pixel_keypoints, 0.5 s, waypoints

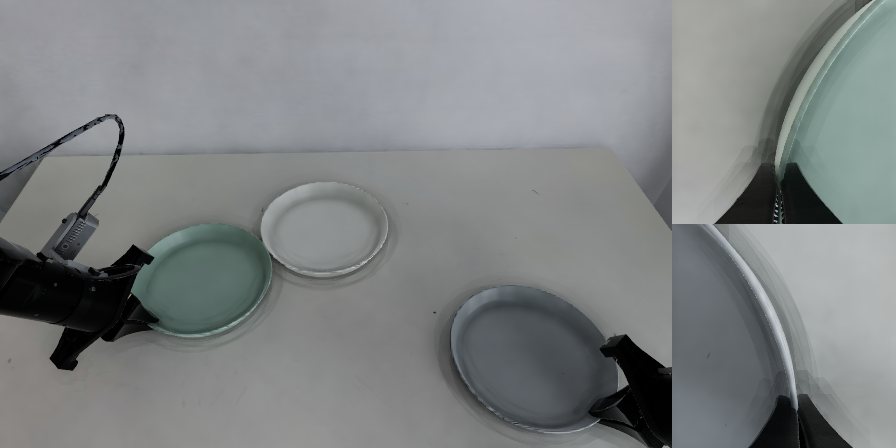R 273 190 494, -30 36 89, 58 80 -13, 3. L -227 114 582, 33 36 87, 55 -82 13, 6. Camera 509, -1 -70 -71

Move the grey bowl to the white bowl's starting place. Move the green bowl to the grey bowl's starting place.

R894690407786699429798725429 L220549397316589414304611415
